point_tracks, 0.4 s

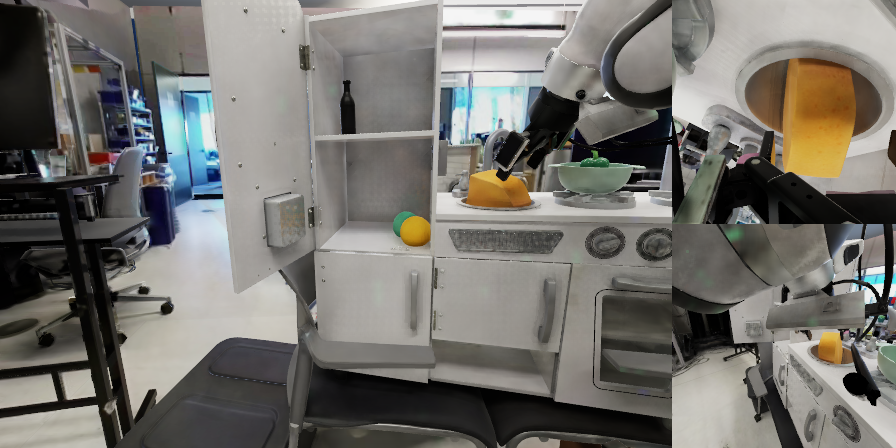R 348 -100 631, -6 64 77, -89 32 -33, 83. Camera 130, -4 -97 -23
0: (551.8, 117.0, 0.539)
1: (534.9, 165.3, 0.648)
2: (497.4, 179.7, 0.614)

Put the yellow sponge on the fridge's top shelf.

0: (533.7, 136.5, 0.579)
1: (520.5, 178.6, 0.688)
2: (484.3, 192.4, 0.656)
